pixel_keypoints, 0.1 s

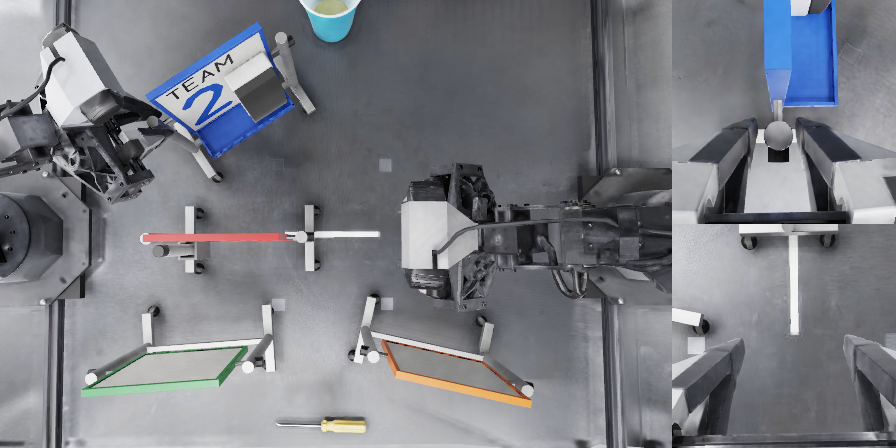R 82 14 555, -55 3 84, -2 -100 3, 56. L -214 -120 555, 47 -28 84, 55 83 -3, 21. Camera 722, 0 -4 -100

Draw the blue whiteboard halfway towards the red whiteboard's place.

R648515500568567500566468501 L228371499329363499320342498
